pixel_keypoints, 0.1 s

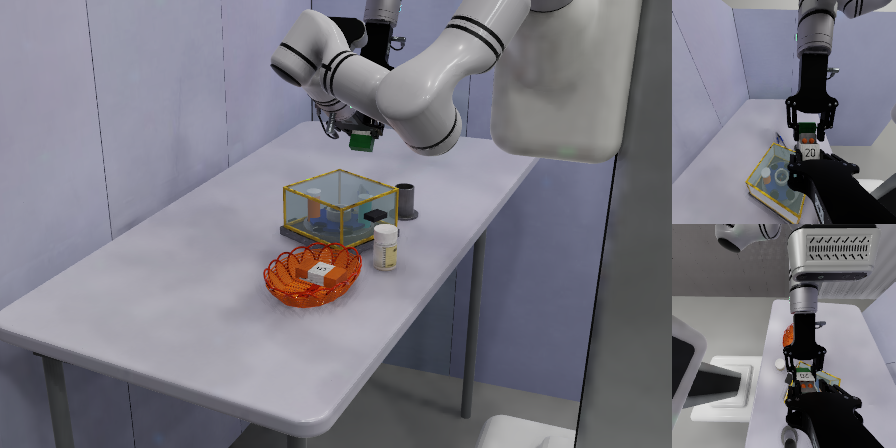R 49 -193 1344, -17 99 -1, -95 -16 29, 40. L 44 -152 1337, 27 20 94, 95 13 -30, 36. Camera 592, 1 -92 -39

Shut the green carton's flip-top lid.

R542208498550318498512313500 L508325500541364501513359499
